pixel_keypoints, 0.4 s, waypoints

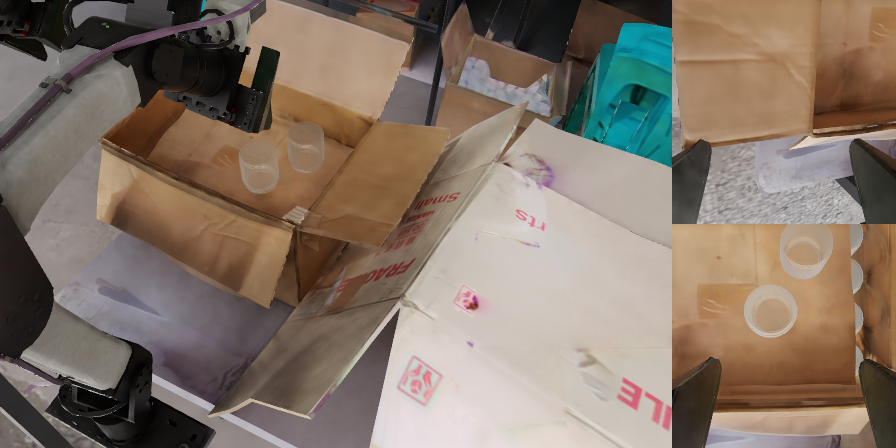R -130 -155 800, 37 -10 92, 87 39 -31, 86. L -412 -258 893, 48 21 85, 84 17 -51, 87. Camera 870, 1 -62 -78

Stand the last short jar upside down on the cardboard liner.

done
